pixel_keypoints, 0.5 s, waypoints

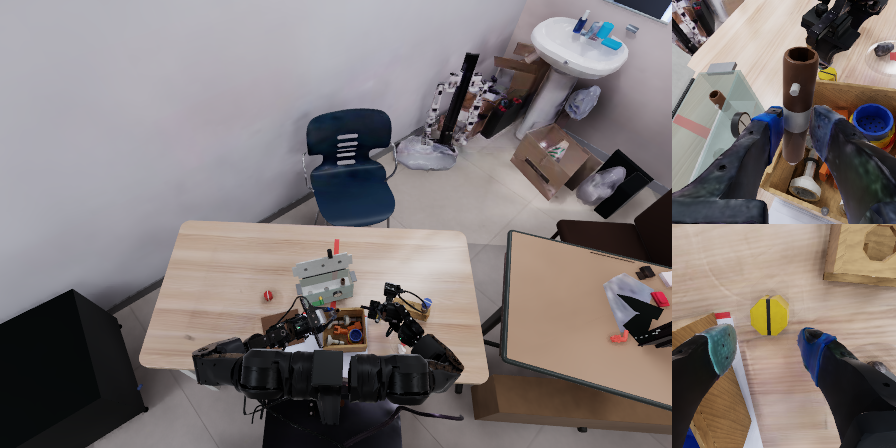R 159 312 1297, -7 23 97, 97 23 1, 40. L -9 287 1190, 82 -23 52, 40 88 -26, 16. Camera 1321, 1 -54 -84

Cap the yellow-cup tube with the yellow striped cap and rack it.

R550634514534630513553637513 L463646504498638501497629499
